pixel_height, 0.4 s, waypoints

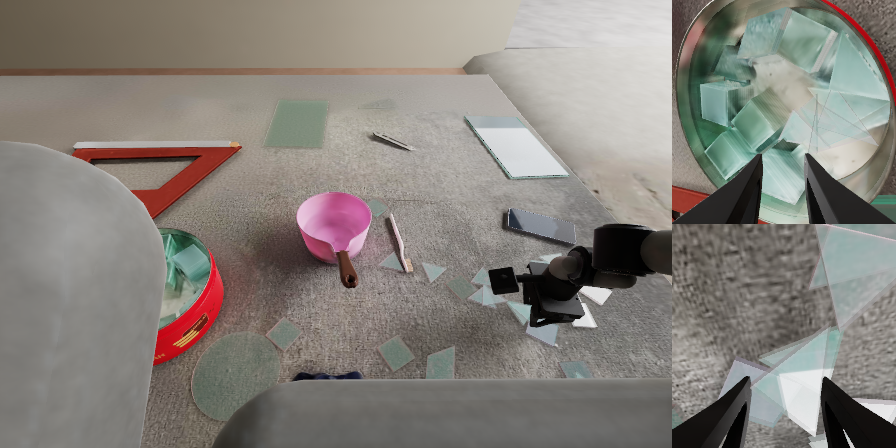R 382 577 324, 0 100 1, 14 -1 99, 43. L -400 442 299, 41 88 25, -53 45 -72, 26. Base. Camera 603, 0 72 70, 100 0 0

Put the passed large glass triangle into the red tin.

R524284119502497525495 L151256213508533498501 B500500500
